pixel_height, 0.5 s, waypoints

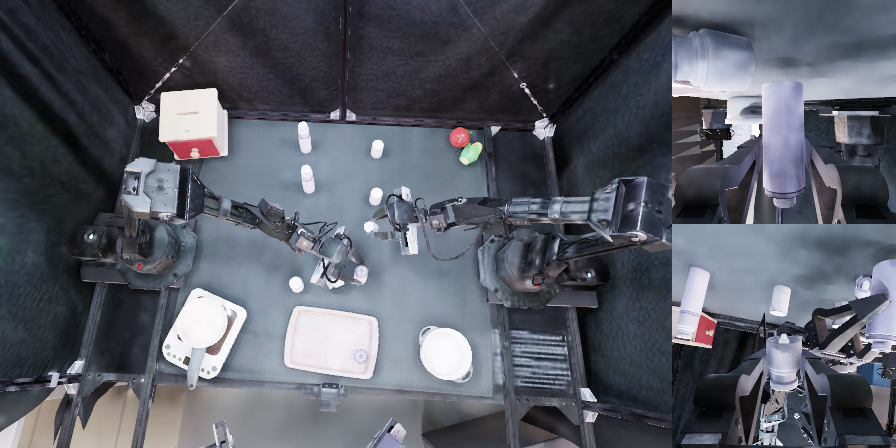R 81 879 287, -85 52 1, 9 16 -98, 23. L 64 949 188, 82 37 -43, 46 -1 89, 31. Camera 1015, 0 95 32, 100 0 0

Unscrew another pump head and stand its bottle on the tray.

R348231071497527436477 L349316084501496500469
